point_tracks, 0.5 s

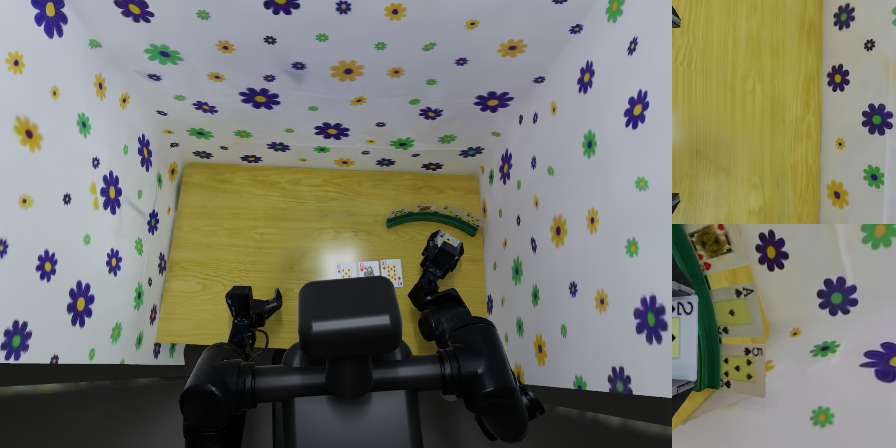R 328 47 1332, 48 -62 63, 85 50 -16, 62. L -215 173 1254, 6 -58 81, 100 5 -4, 107. Camera 1395, -1 -30 -95
0: (434.3, 268.0, 1.257)
1: (435.9, 233.1, 1.339)
2: (461.0, 247.4, 1.326)
10: (248.4, 319.5, 1.156)
11: (280.8, 288.1, 1.251)
12: (235.2, 285.6, 1.256)

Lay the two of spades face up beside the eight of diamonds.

0: (392.7, 271.3, 1.216)
1: (388.0, 247.7, 1.328)
2: (411.4, 260.9, 1.321)
